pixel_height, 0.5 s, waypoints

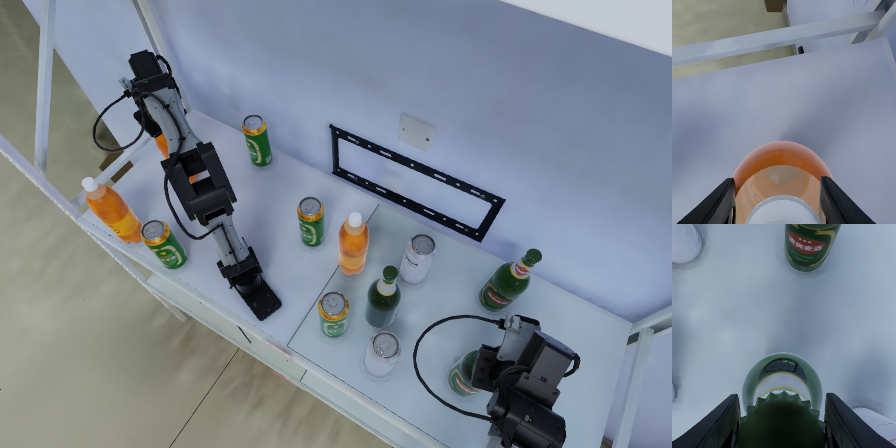R 293 793 172, 17 83 54, 96 -2 -28, 42. L -444 804 747, -42 82 39, 67 -1 74, 40. Camera 1029, 0 87 49, 100 0 0

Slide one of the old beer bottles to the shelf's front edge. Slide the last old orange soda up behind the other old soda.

R489382249506510498458 L130129267511499514460
